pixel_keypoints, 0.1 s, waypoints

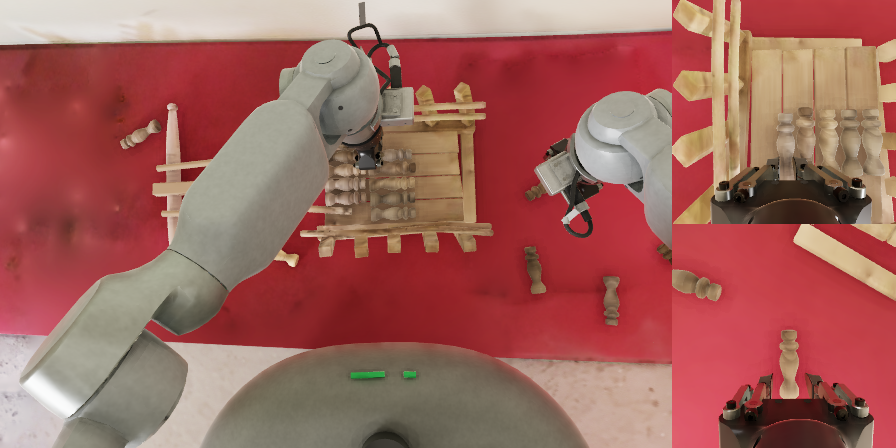R 364 -72 867, 16 8 98, -48 -86 15, 36. L 70 -112 860, 24 12 96, 2 99 -12, 14. Camera 903, -11 -11 -99

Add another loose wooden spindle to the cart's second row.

R740414500728458500709411501 L530367498545406499544388497
